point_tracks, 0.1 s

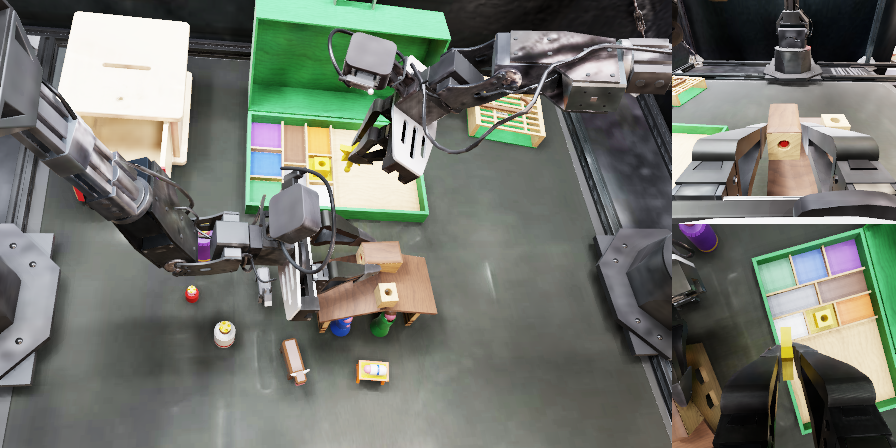R 25 -87 696, -64 30 71, 17 -84 51, 8. L 39 37 669, 94 4 33, 13 88 -46, 28. Camera 700, 19 -47 -86
0: (430.3, 108.9, 0.611)
1: (354.6, 161.6, 0.689)
2: (357.9, 144.0, 0.703)
10: (268.7, 253.1, 0.629)
11: (372.3, 274.0, 0.658)
12: (366.0, 237.0, 0.680)

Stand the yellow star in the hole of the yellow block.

0: (416.7, 99.1, 0.635)
1: (344.2, 145.7, 0.716)
2: (347.5, 133.7, 0.726)
10: (267.4, 254.3, 0.630)
11: (369.9, 270.2, 0.662)
12: (365.4, 243.3, 0.678)
